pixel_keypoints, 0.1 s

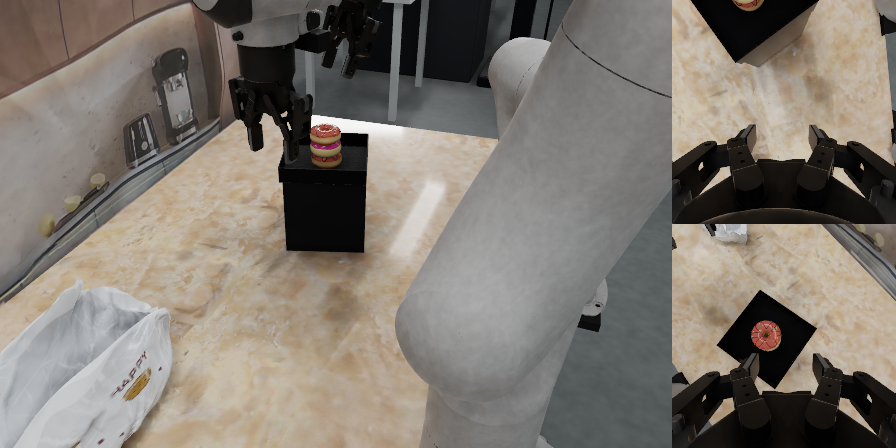R 4 -280 1010, -32 88 34, -52 -46 71, 59. L -91 -112 834, 1 84 55, 79 33 -51, 58. Camera 631, 0 -84 -55

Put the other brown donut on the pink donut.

done
